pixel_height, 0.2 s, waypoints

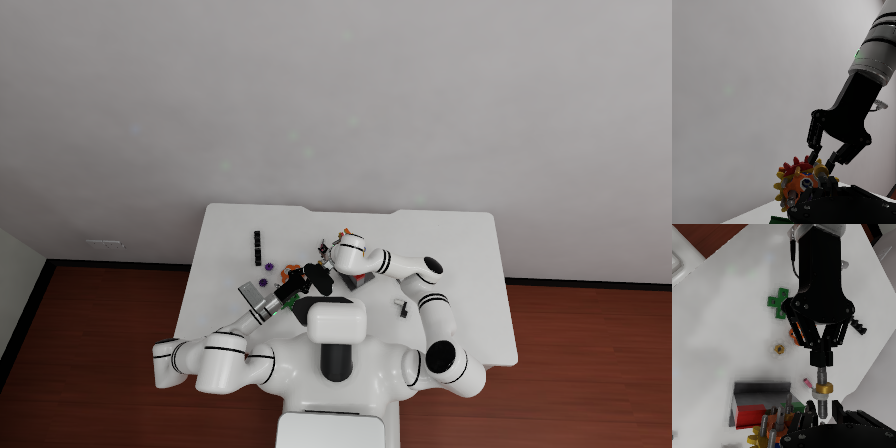R -47 1119 523, -21 91 37, -62 -41 66, 23. L -91 1135 492, 76 -8 65, 64 -10 -76, 7. Camera 1373, -1 87 50, 100 2 0

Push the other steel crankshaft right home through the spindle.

R328259271500500500501 L313270238500500500493
